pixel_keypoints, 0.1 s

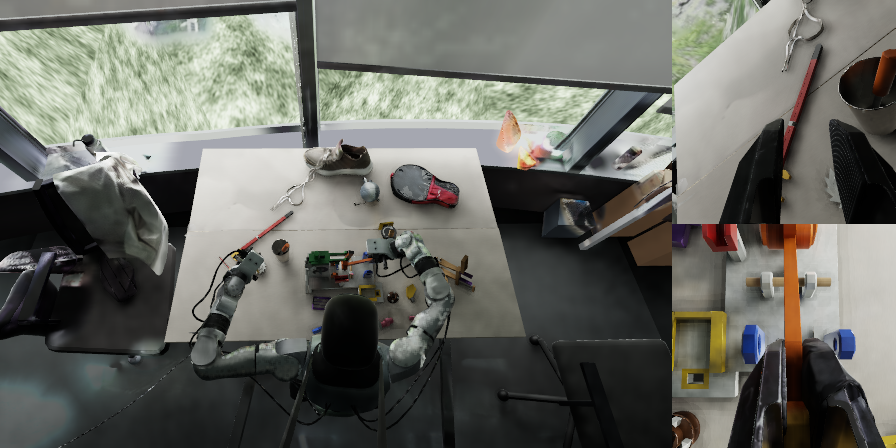R 119 120 1132, -62 39 68, -6 -89 46, 9. L -252 90 1072, 20 -57 79, 76 61 24, 24. Camera 1154, 2 -46 -89

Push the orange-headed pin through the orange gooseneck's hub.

R560537501534559503533551499 L404583500427550501413536499
